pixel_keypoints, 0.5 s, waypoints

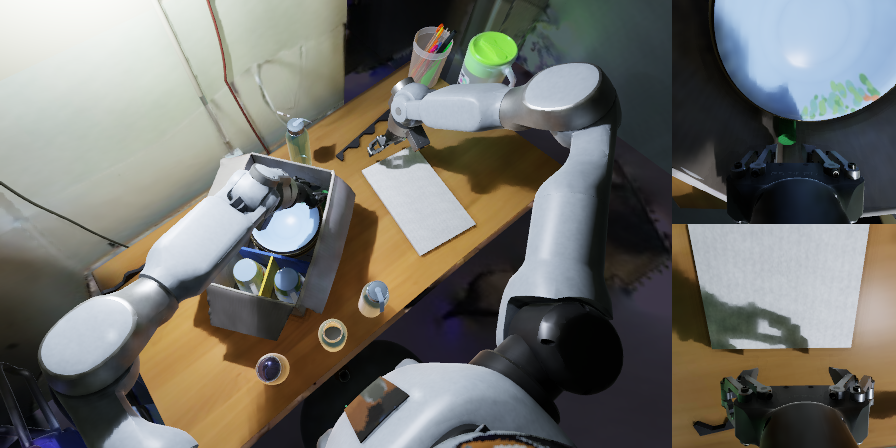R 148 -233 1102, -13 16 98, -87 45 -19, 92. L -37 -87 945, 42 -10 90, -73 -63 27, 32. Camera 963, 0 -39 -92

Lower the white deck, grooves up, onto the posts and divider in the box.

R557367500560381499532400501 L445426353466418371481437370
